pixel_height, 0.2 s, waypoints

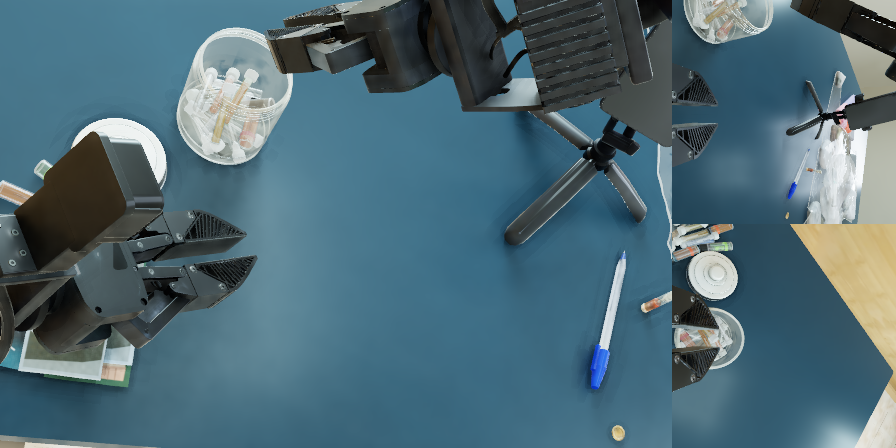R 150 537 413, -38 83 42, 74 0 67, 16. L 125 599 257, 79 47 39, 45 0 -89, 16. Camera 703, 30 86 42, 94 -33 0

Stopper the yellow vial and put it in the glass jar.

done
